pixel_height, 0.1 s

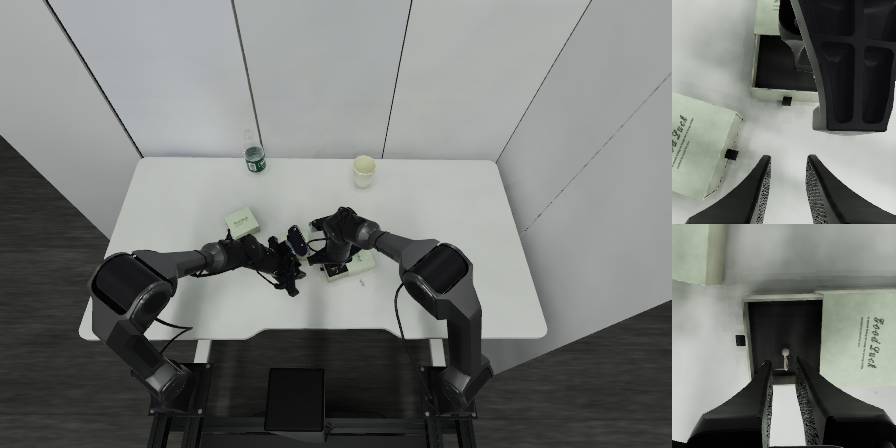R 22 883 416, -3 100 5, 94 2 35, 16. L -74 873 390, 48 86 20, 40 -1 -92, 25. Camera 941, 2 85 52, 100 -3 0

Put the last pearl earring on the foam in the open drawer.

R335261071501500501501 L299270068500500500501
